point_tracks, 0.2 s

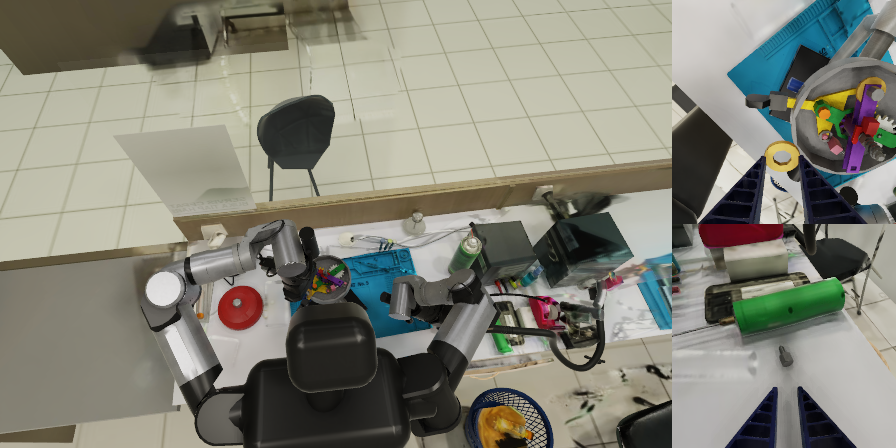R 437 340 1284, 86 36 35, -15 85 -50, 18. L -84 197 1092, 6 50 86, 44 -79 43, 29. Camera 1323, -2 -51 -86
0: (437.6, 314.3, 1.242)
1: (464.8, 318.7, 1.294)
2: (465.0, 329.7, 1.275)
10: (301.1, 276.2, 0.988)
11: (310.8, 284.9, 1.102)
12: (302.8, 299.7, 1.081)

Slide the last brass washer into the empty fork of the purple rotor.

0: (437.7, 314.4, 1.242)
1: (464.9, 318.7, 1.294)
2: (465.1, 329.8, 1.275)
10: (314.2, 273.3, 0.994)
11: (320.6, 286.6, 1.101)
12: (317.4, 292.6, 1.093)
